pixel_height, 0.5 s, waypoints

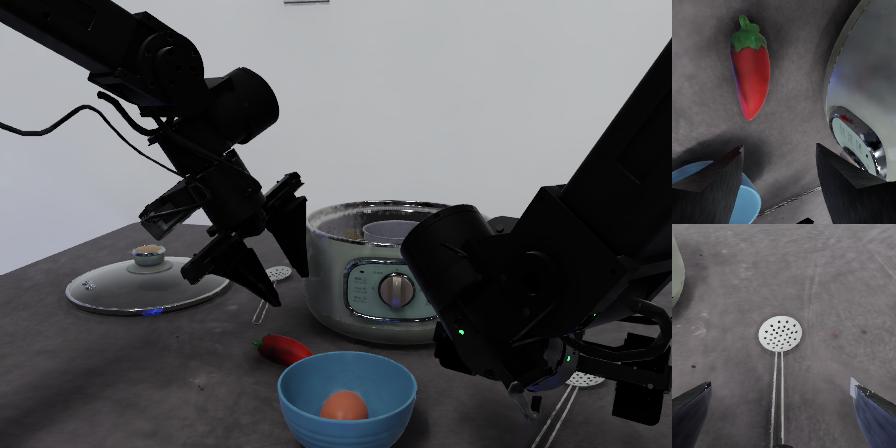R 194 241 462, 50 48 72, 82 -1 -57, 90. L -50 203 569, 48 87 12, 53 -40 74, 46. Camera 306, 0 24 97, 100 0 0

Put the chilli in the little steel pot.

R560365065500500500501 L283335036484494495501
